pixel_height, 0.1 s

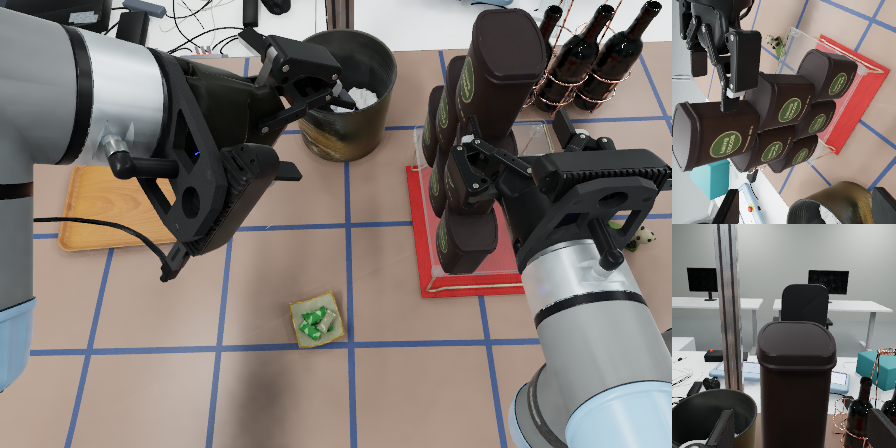R 173 368 290, -2 18 98, 100 -1 3, 87. L -25 332 244, 62 70 37, -60 72 -36, 87. Camera 804, -3 91 42, 100 4 0

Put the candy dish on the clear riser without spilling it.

R513121435500500500499 L300134462494491501501
